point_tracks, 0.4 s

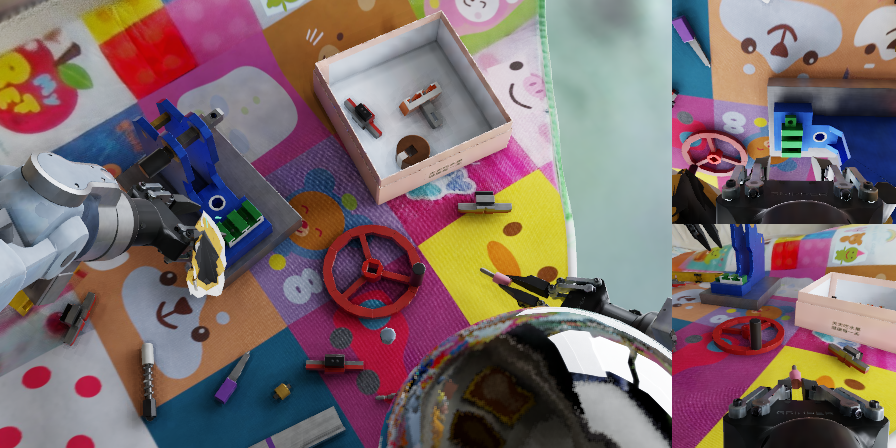R 214 74 1140, -73 -31 61, 57 -77 29, 12. L -149 -2 1067, 41 0 91, -67 -69 30, 46. Camera 1113, 0 -39 -92
0: (596.0, 320.0, 1.067)
1: (501.9, 293.7, 1.135)
2: (515.3, 273.4, 1.145)
10: (145.4, 222.5, 0.958)
11: (189.6, 203.2, 1.077)
12: (225.2, 242.3, 1.057)

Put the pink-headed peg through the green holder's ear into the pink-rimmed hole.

0: (586.7, 306.8, 1.041)
1: (493.3, 281.9, 1.114)
2: (499.9, 266.9, 1.116)
10: (94.3, 266.0, 0.925)
11: (160.4, 222.2, 1.032)
12: (196.9, 264.3, 1.011)
